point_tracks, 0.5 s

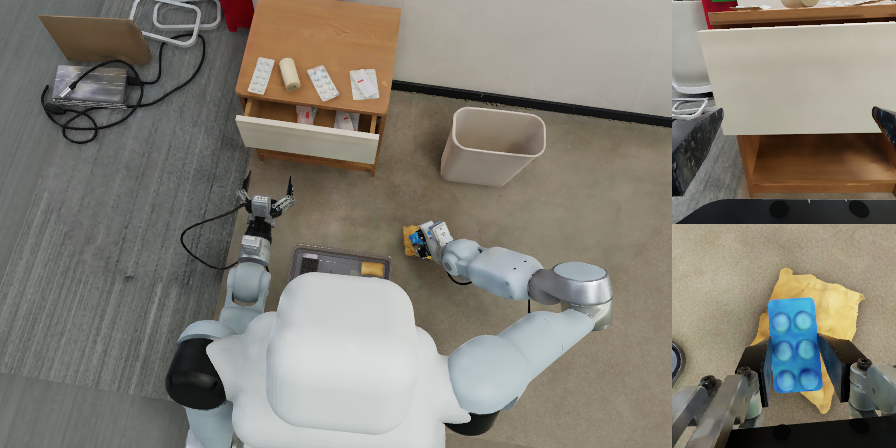R 263 59 1554, -22 -9 97, 88 -45 15, 35. L -168 -131 1263, 12 -92 38, 99 13 0, 101. Camera 1549, 1 -30 -95
0: (434.4, 247.9, 1.437)
1: (411.5, 246.6, 1.549)
2: (426.3, 238.8, 1.558)
10: (262.6, 215.3, 1.217)
11: (294.2, 176.1, 1.262)
12: (247.6, 170.0, 1.263)

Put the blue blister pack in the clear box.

0: (425.1, 248.0, 1.370)
1: (401.8, 248.6, 1.481)
2: (411.6, 240.4, 1.489)
